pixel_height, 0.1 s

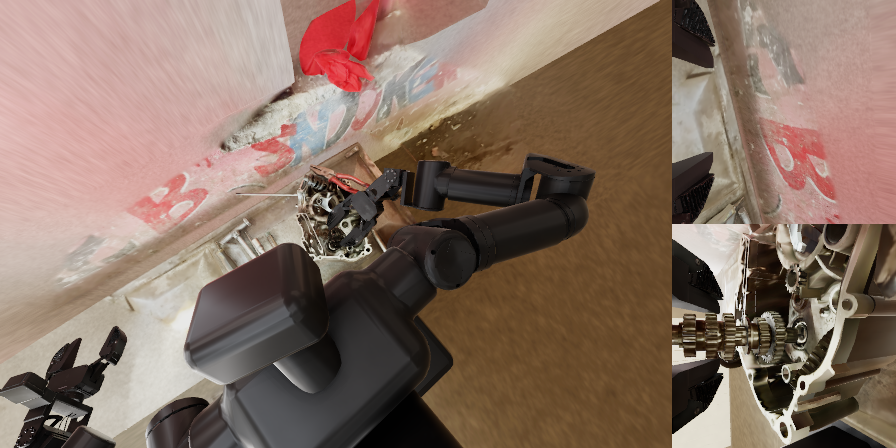R 1 852 175, -62 61 -50, 60 -5 -80, 47. L -601 781 -83, -24 59 77, 95 -1 30, 82. Camera 1009, 0 97 24, 100 0 0

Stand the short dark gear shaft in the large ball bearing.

R336235160501498503456
